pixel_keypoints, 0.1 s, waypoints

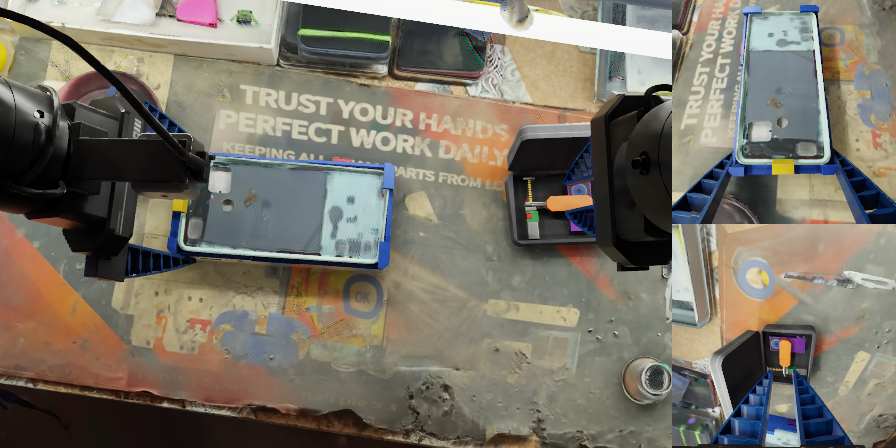R 189 -22 755, -18 7 98, 4 100 -6, 20. L -125 -16 792, 62 19 76, -7 98 -19, 88. Camera 789, 0 -19 -98

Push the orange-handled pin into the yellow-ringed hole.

R808435514732421512735502512 L231417500344554502356388499
